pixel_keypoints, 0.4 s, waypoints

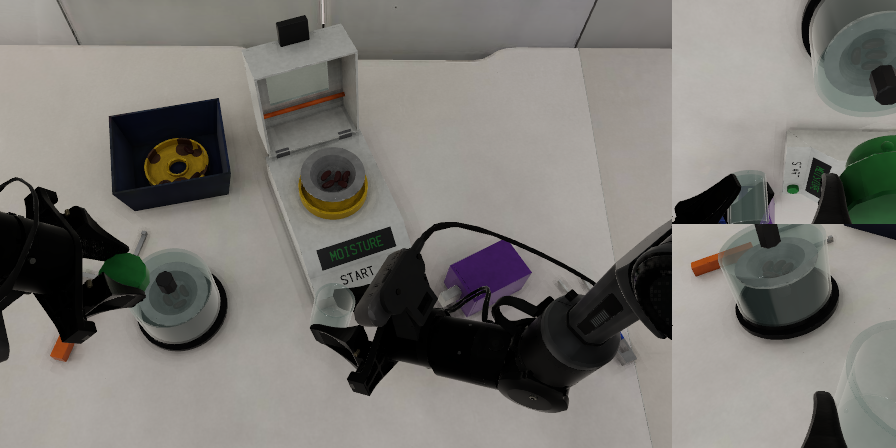R -3 99 663, -82 -8 57, 48 -65 59, 42. L -203 49 588, 45 23 86, -42 -80 43, 45. Camera 713, 0 -49 -87

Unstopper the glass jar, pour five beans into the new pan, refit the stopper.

R603684529498686540503662501 L236577534338610503341638535
